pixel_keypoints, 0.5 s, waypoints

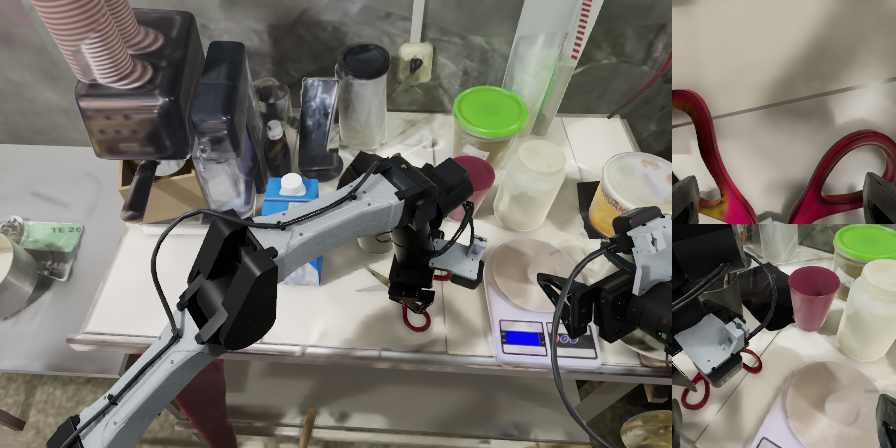R 297 51 577, -38 -37 85, 90 -37 24, 98. L 143 102 782, 26 64 72, -27 77 -58, 83. Camera 721, -4 -61 -79

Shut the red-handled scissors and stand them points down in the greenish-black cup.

R838641500702592499778534501 L573534523577638523588557523
